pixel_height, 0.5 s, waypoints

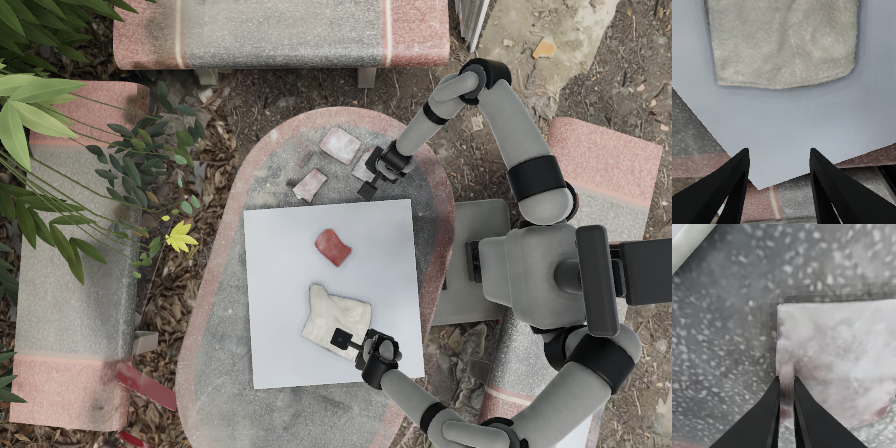R 138 1371 238, 0 100 0, -82 0 58, 8. L 94 1233 -245, 0 100 -1, 39 1 92, 41. Camera 1390, 0 100 6, 100 0 0

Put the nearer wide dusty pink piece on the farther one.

R374157110500500500492 L372346157500500500501
